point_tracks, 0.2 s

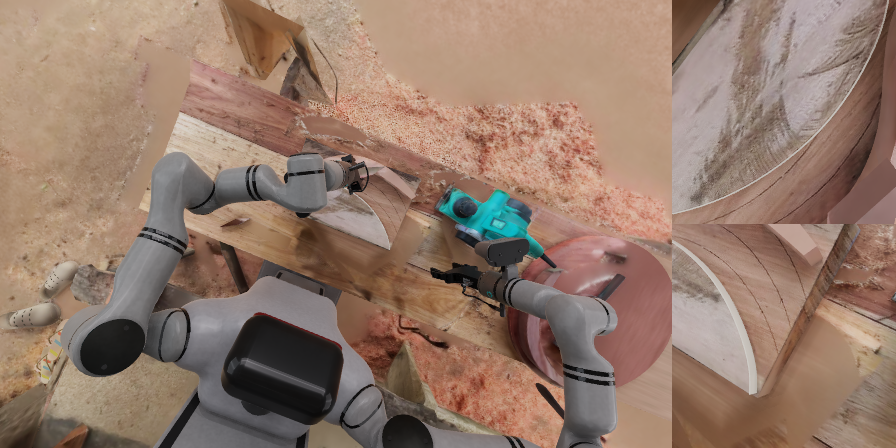R 280 116 760, -30 -7 95, 95 -14 29, 62. L 55 -130 766, 31 -18 93, -31 -95 -8, 30. Camera 908, 0 10 -99
0: (482.7, 281.7, 0.646)
1: (432.6, 272.7, 0.749)
2: (460.0, 266.7, 0.772)
10: (344.0, 174.5, 0.654)
11: (354.6, 163.6, 0.764)
12: (360.6, 182.5, 0.768)

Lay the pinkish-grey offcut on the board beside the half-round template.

0: (482.8, 281.7, 0.646)
1: (432.7, 272.7, 0.749)
2: (460.1, 266.7, 0.772)
10: (363.7, 188.5, 0.649)
11: (375.1, 184.0, 0.760)
12: (375.9, 191.9, 0.762)
